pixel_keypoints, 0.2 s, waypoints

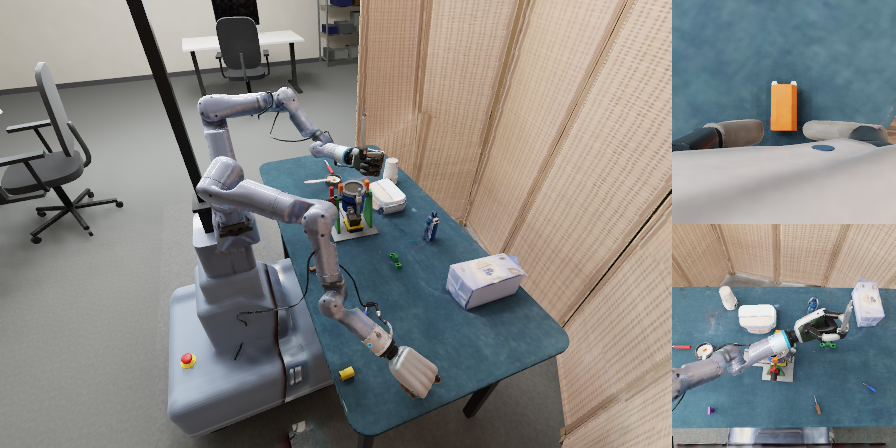R 218 398 839, 28 39 88, 83 36 -42, 31, tips -9 107 112, -24 135 134, -28 82 82, -48 88 81, -64 89 70. L 79 -207 928, -38 4 -92, 90 24 -36, 23, tips -17 108 104, -2 129 134, 8 89 66, 27 85 67, 45 85 61. Camera 873, -1 -76 -65

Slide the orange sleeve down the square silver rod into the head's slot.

R579726511571715512592733508t500500500i500499500 L538404500530396505524394496t500500501i500499500r500500500
